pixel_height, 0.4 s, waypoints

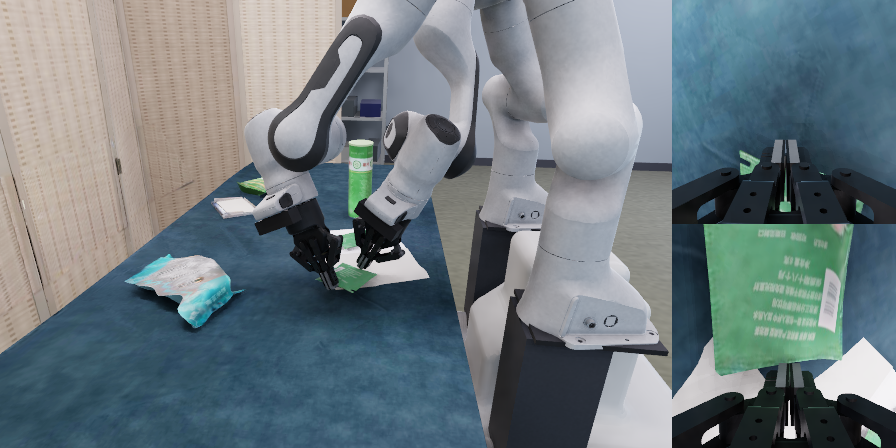R 61 430 859, -37 89 25, -73 -45 51, 1. L -12 425 770, 39 89 -25, -74 46 49, 1. Camera 469, 0 38 93, 100 0 0

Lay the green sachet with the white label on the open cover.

R379242056497498502499 L354257057502500500499
